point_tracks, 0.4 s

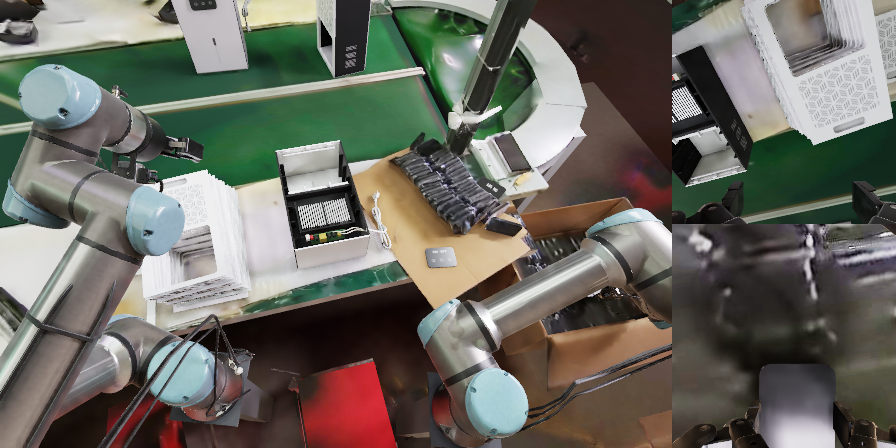R 919 226 1342, -2 50 86, -5 -86 50, 61. L -320 -138 753, 4 4 100, -99 -10 4, 88. Camera 1000, 1 -50 -87
0: (615.9, 274.4, 1.239)
1: (598.3, 298.3, 1.322)
2: (589.3, 276.7, 1.363)
10: (143.1, 139.1, 0.634)
11: (149.8, 152.8, 0.755)
12: (202.3, 157.6, 0.751)

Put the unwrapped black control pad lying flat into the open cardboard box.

0: (616.3, 274.5, 1.239)
1: (599.8, 301.1, 1.317)
2: (588.7, 274.4, 1.367)
10: (143.1, 139.1, 0.633)
11: (149.8, 152.8, 0.755)
12: (202.3, 157.6, 0.751)
